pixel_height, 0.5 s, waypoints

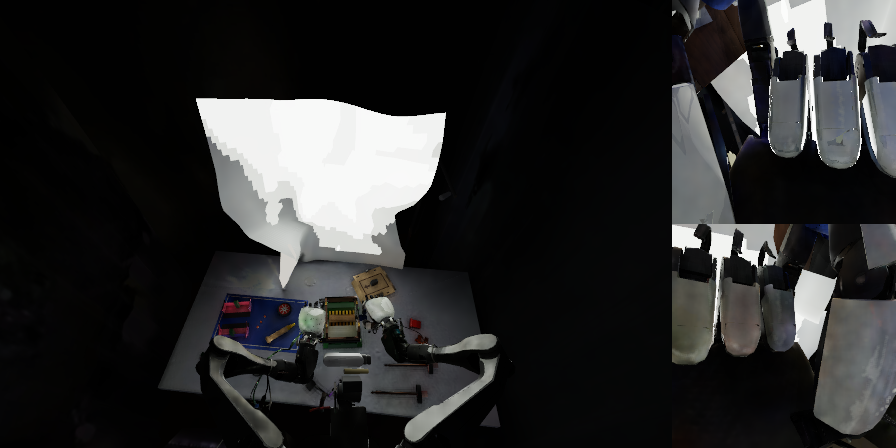R 116 1131 471, -78 62 12, 5 25 -97, 15, tips 44 93 67, 46 51 73, 26 76 6, 41 75 -7, 54 72 -21. L -58 1135 466, 62 68 40, -1 -50 87, 30, tips 45 -98 68, 45 -43 70, 25 -71 7, 30 -78 -18, 50 -69 -22. Camera 1209, 0 77 64, 100 -1 0

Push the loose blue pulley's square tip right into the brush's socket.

R364317078500500500485t500500500i500500500 L314319071479513483506t500500500i500499500
